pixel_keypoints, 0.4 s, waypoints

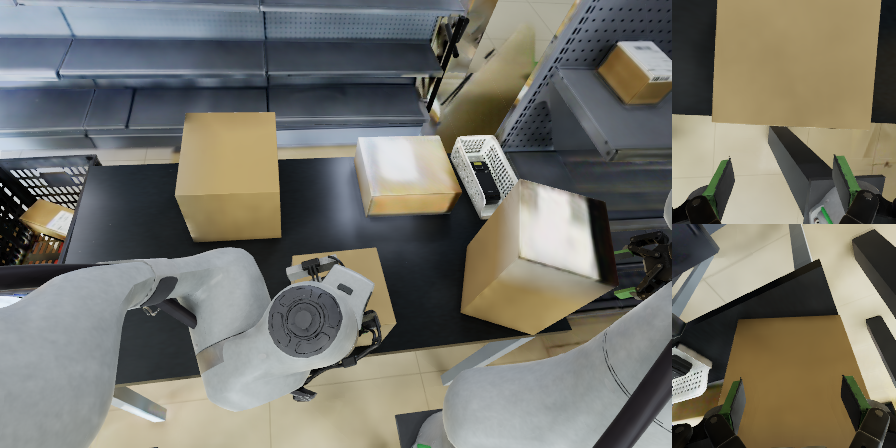R 597 112 818, -52 36 77, -28 78 -56, 88. L 4 200 684, 10 31 95, 95 -31 1, 88. Camera 862, 10 -55 -83

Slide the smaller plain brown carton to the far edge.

R843553500773547500779611500 L509667502546660496487677507
